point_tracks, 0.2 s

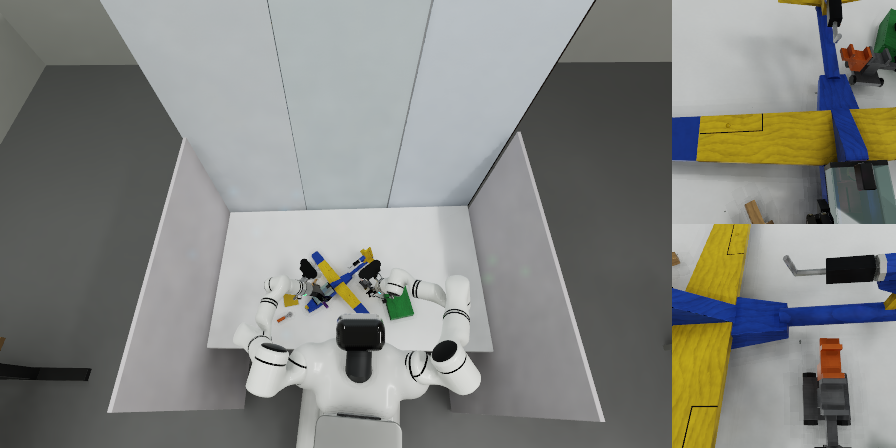R 158 282 1501, -13 26 96, 80 -54 25, 13. L -46 298 1506, 51 28 81, 57 60 -57, 44. Camera 1522, -2 -46 -89
0: (380.0, 287.7, 1.386)
1: (369.9, 292.3, 1.497)
2: (375.9, 287.8, 1.506)
10: (309.1, 290.1, 1.408)
11: (329.4, 299.1, 1.487)
12: (321.1, 288.5, 1.524)

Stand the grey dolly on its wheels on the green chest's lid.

0: (380.1, 287.5, 1.386)
1: (371.2, 291.2, 1.499)
2: (374.9, 288.4, 1.504)
10: (309.8, 289.7, 1.407)
11: (326.7, 295.4, 1.500)
12: (324.1, 292.1, 1.511)
